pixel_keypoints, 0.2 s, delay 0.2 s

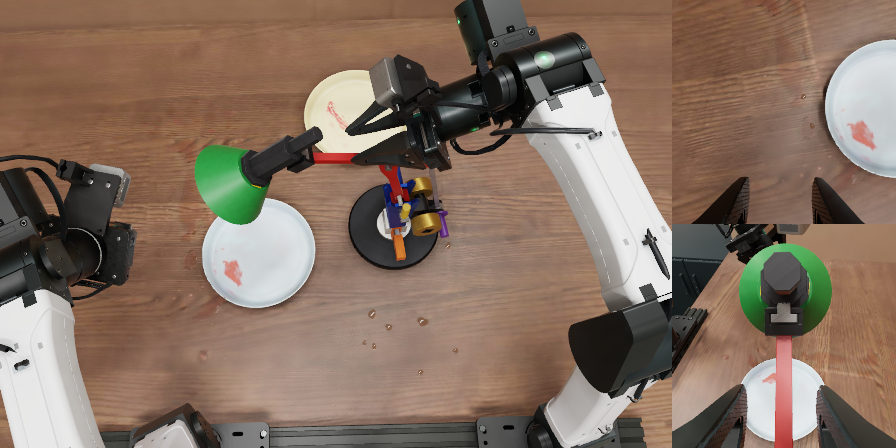R 27 -90 647, -90 28 34, -17 -93 32, 35. L -280 16 743, 8 -17 98, 98 20 -5, 31. Camera 917, -1 -32 -95

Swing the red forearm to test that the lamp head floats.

R603337514508422516500363513 L235550500306525500264512500
